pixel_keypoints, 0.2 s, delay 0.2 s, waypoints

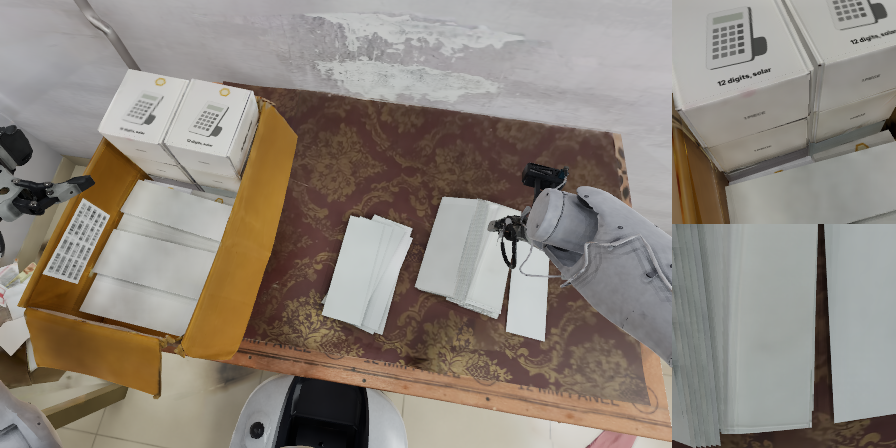R 382 24 735, 21 9 97, 93 28 -22, 120. L -413 -103 532, 50 -68 53, 85 50 -16, 120. Camera 849, 0 -34 -94

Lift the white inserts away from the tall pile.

R653500552613501547680527532
